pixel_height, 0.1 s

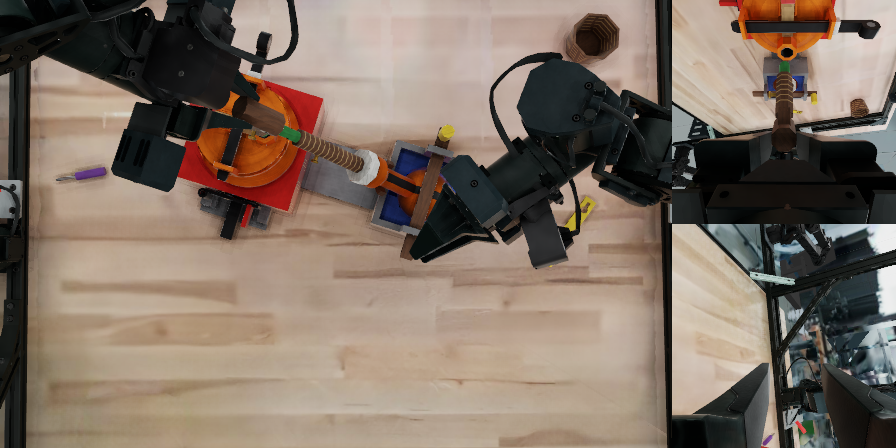R 84 637 1, -76 24 -60, -37 -93 10, 28. L -89 577 127, 62 76 -20, 30 0 95, 22. Camera 865, -1 100 4, 100 1 0

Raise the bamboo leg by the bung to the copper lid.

R426212232470517470499 L242107276500499500478
